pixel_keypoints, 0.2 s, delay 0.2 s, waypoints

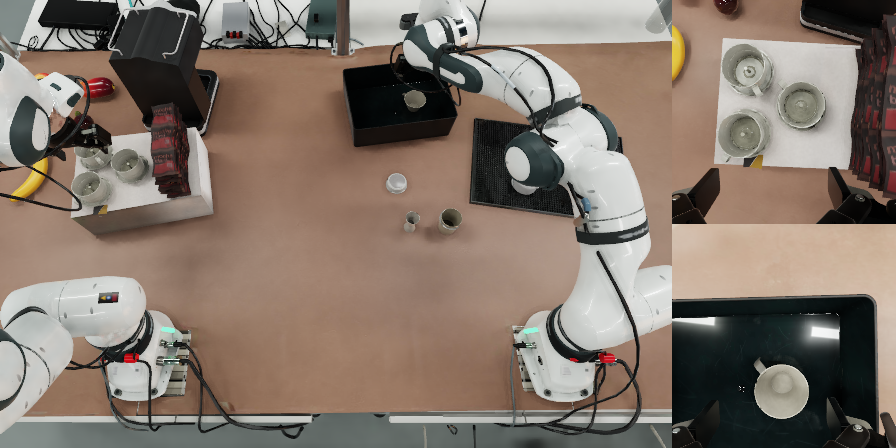R 247 -444 1341, 0 30 95, 99 -13 4, 89. L -577 -161 1017, -8 23 97, 97 -19 13, 90. Camera 1187, -1 -40 -92

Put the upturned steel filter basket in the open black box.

R585278472559321473598314473 L221362471279392471226403479
